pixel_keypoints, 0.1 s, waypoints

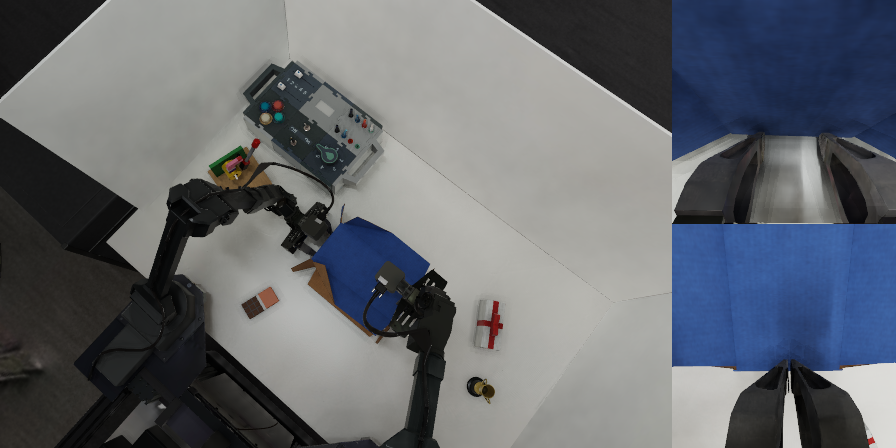R 159 175 1090, -16 9 98, 63 -76 18, 0. L -31 60 1273, 59 61 53, -63 76 -18, 47. Camera 1269, 1 -22 -98

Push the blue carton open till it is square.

R569591509549590507554580507 L460491501479549500497516501
